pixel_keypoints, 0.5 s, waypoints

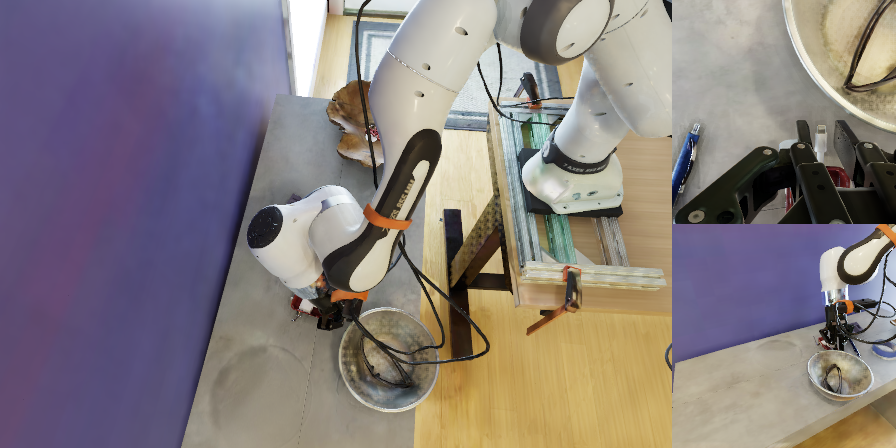R 26 181 891, 39 52 76, -27 86 -44, 25. Camera 937, 0 -46 -89

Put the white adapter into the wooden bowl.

R490600511514620510509646513
